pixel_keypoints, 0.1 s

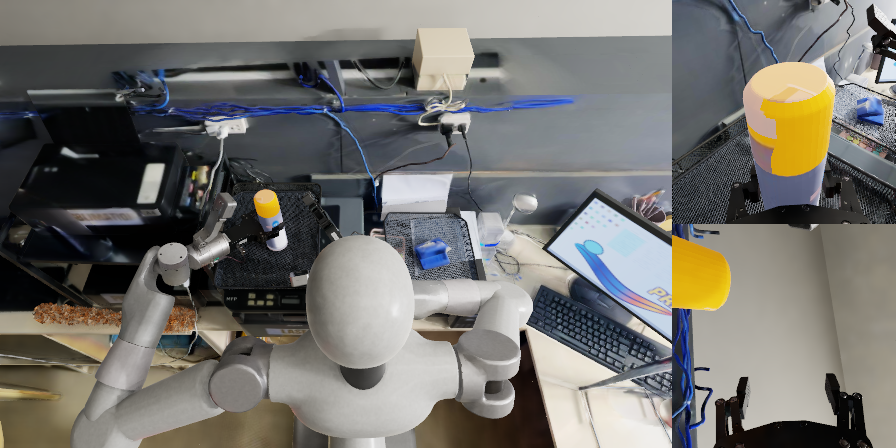R -58 -52 860, -58 -80 -15, 5 15 -99, 69. L -164 -10 995, 73 -39 57, 66 61 -43, 53. Camera 1277, -2 -54 -84

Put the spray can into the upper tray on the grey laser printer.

R505529500474462504473467496 L395524500439500509433489491
